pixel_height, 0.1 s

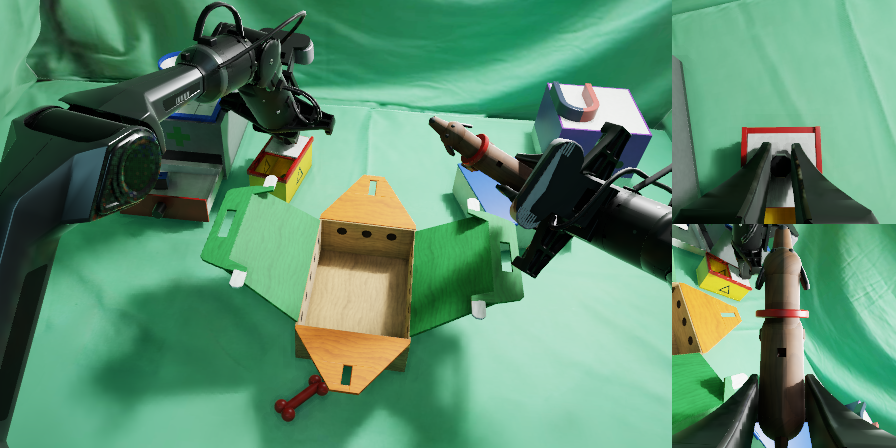R 206 384 480, -44 31 85, 50 -70 51, 30. L -52 502 719, 18 84 51, 95 0 -32, 13. Camera 575, 2 69 72, 100 -4 0

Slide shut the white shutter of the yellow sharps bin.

R520178191500500500470 L284139074500500500487
